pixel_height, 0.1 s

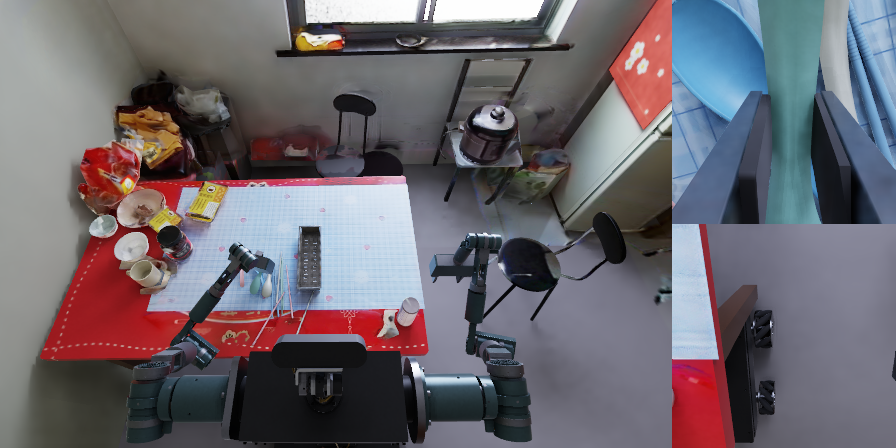R 374 1196 518, -2 100 1, 100 2 -1, 80. L -332 1269 600, 6 98 20, 96 0 -29, 14. Camera 1320, -2 84 54, 100 2 0

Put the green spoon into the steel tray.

R446279124500500500500 L264265076493485501495
